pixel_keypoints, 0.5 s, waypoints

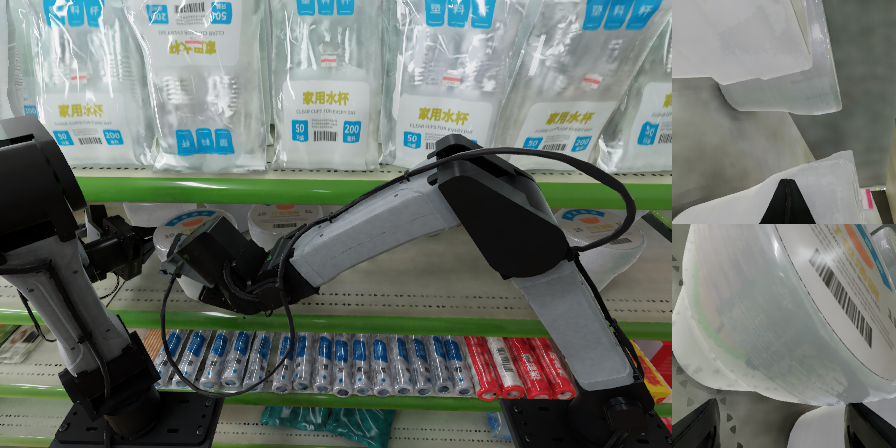R -191 73 620, -45 -7 89, 37 -92 11, 62. L -333 16 680, 47 -34 82, 33 -79 -52, 0. Camera 512, 0 -82 -57

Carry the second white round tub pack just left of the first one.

R404590507380602507400532507 L264554501327510504326522503
